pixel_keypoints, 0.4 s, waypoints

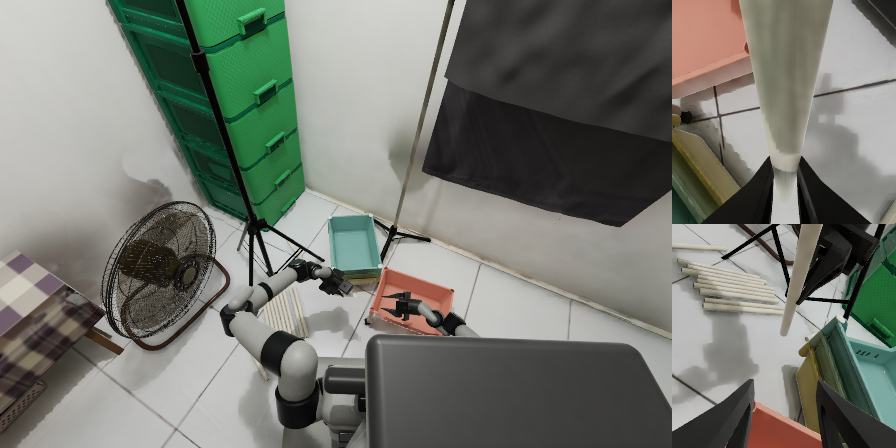R 184 298 1146, -89 -2 46, 10 -98 16, 39. L 27 276 1200, 50 69 53, -62 71 -34, 14. Camera 1346, 0 -62 -78

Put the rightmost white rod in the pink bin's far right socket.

R569623503537630501541603517 L490573490509604473512598471
